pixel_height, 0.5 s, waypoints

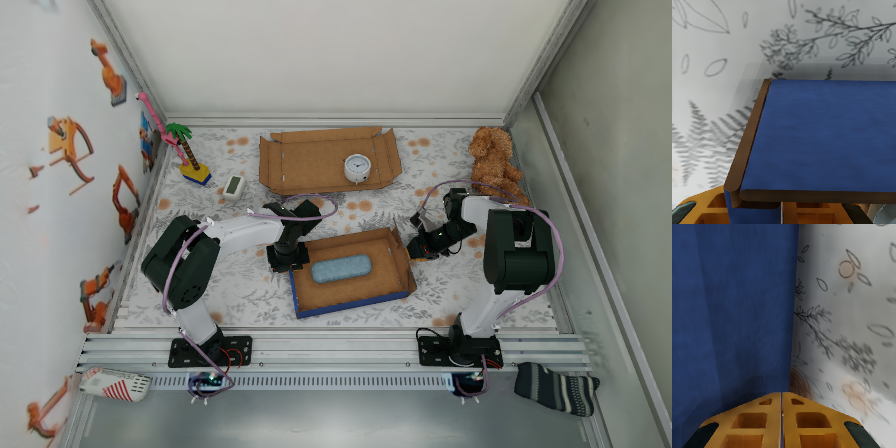R 202 902 419, -66 74 -14, 72 67 17, 0. L -120 921 393, -3 100 -3, 98 3 20, 8. Camera 946, 0 87 50, 100 0 0

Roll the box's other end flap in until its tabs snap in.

R405252081498502499530 L291268025500500499492
